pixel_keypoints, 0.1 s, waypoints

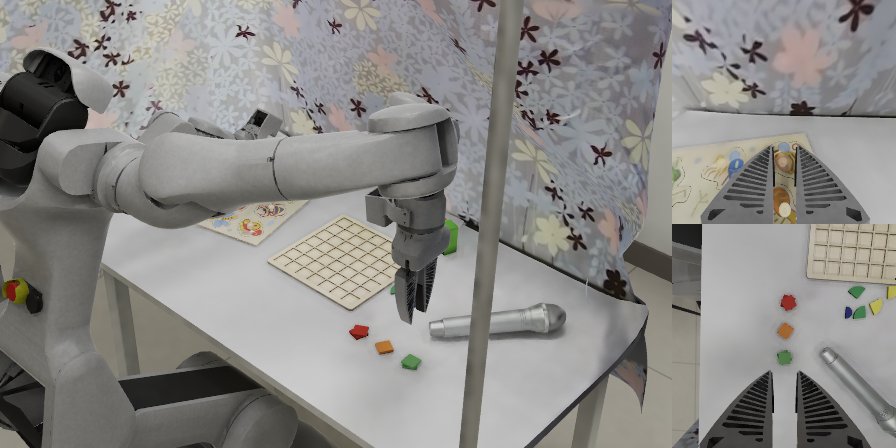R 129 141 1764, 0 82 57, 64 -44 64, 31. L -72 -114 2290, 56 13 82, 74 37 -56, 28. Camera 1235, 0 -82 -57

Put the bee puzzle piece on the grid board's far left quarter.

R581538500569636501585616499 L432413504476433503457420504
